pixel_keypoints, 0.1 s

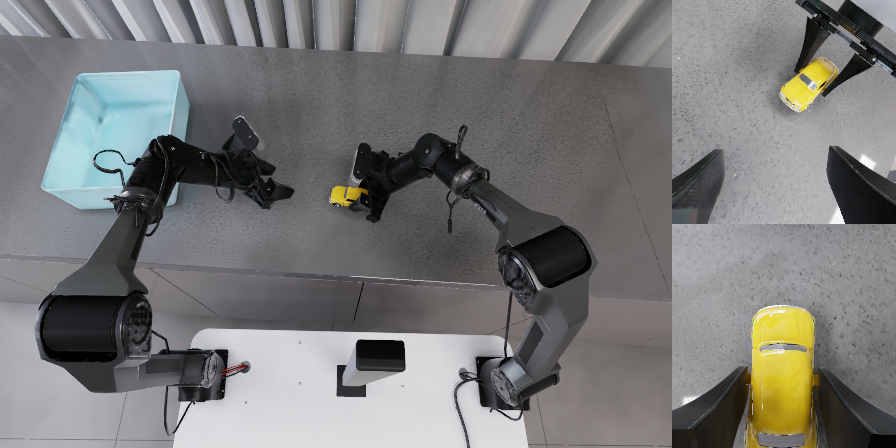R 46 -59 815, -57 28 77, 18 -87 45, 46. L -118 -85 720, 66 5 75, 54 66 -52, 68. Camera 751, 0 -42 -91

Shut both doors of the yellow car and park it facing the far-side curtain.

R558423490517465500524431493 L365418445436439462407402460
